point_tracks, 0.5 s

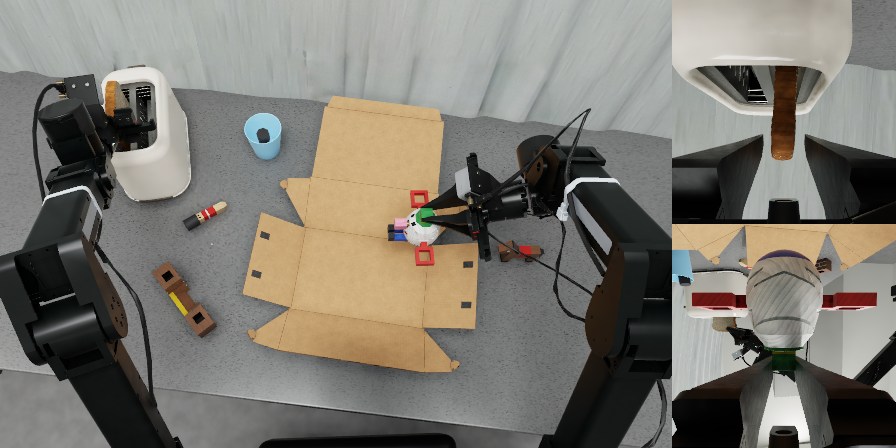R 146 -16 800, -94 15 31, 1 91 -40, 18. L -395 -192 897, -15 -58 80, -99 16 -7, 35. Camera 956, 1 -40 -92
0: (508.9, 201.2, 0.762)
1: (428.1, 203.0, 0.807)
2: (430.2, 224.8, 0.792)
10: (96.1, 146.4, 0.800)
11: (95.6, 117.4, 0.895)
12: (127.5, 113.0, 0.899)

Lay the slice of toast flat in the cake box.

0: (508.9, 201.2, 0.762)
1: (428.6, 208.0, 0.804)
2: (429.7, 219.6, 0.796)
10: (98.4, 141.0, 0.812)
11: (97.1, 113.0, 0.906)
12: (129.1, 108.4, 0.910)
